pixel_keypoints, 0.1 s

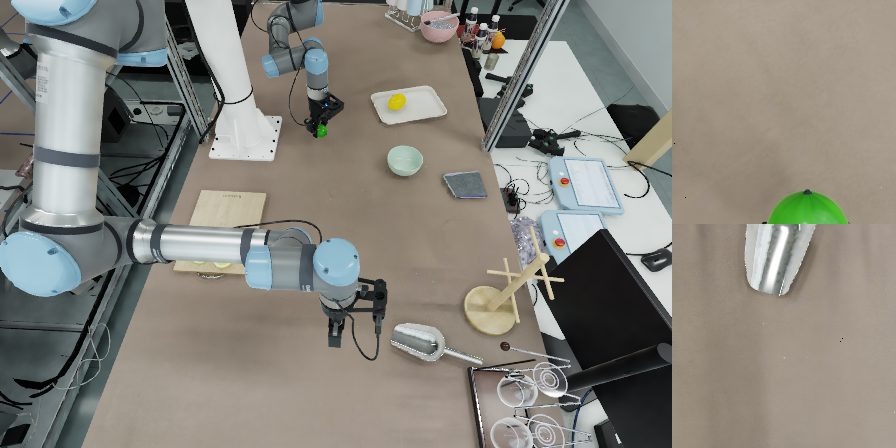R 5 231 829, 1 56 83, -10 82 -56, 88. L -66 -372 1395, -1 56 83, -65 63 -43, 49. Camera 1016, 0 -56 -83

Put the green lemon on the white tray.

L510320515507359522511353509
